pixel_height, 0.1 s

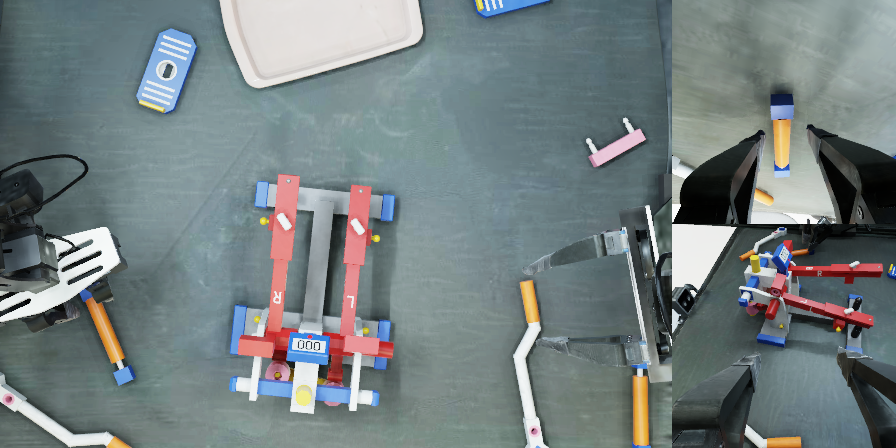R 201 686 -52, -91 39 -15, -16 1 99, 58. L -263 839 -60, 11 97 -23, 90 0 43, 32. Camera 871, 2 100 3, 100 -2 0

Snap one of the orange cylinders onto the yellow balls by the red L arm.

R542305185500500500501 L091306023500502500499
